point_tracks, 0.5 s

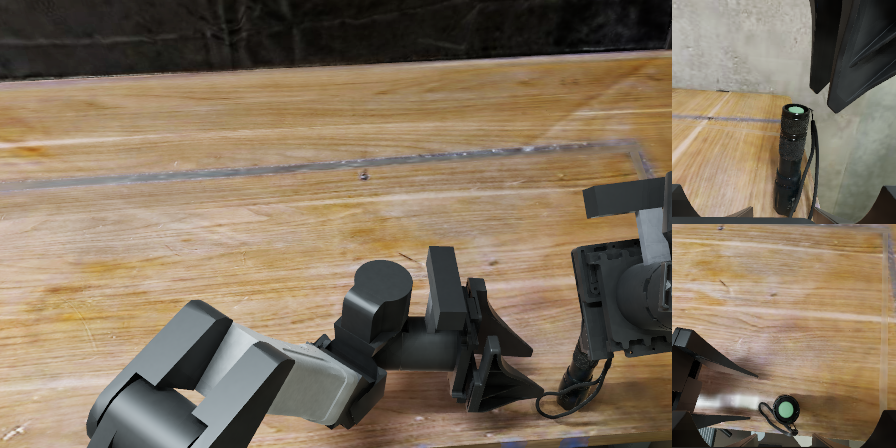R 267 115 756, -9 10 99, 99 -13 10, 46. L 208 162 851, 100 2 5, 2 65 -76, 52. Camera 769, -1 -70 -71
0: (674.8, 349.1, 0.638)
1: (578.3, 347.0, 0.753)
2: (643.2, 337.4, 0.760)
10: (417.6, 370.3, 0.844)
11: (533.8, 399.2, 0.823)
12: (520.0, 346.5, 0.878)

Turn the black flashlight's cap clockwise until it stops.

0: (691.3, 346.6, 0.614)
1: (587.6, 345.5, 0.729)
2: (653.9, 336.6, 0.736)
10: (399.5, 357.2, 0.830)
11: (517.4, 387.5, 0.804)
12: (507.0, 332.5, 0.856)
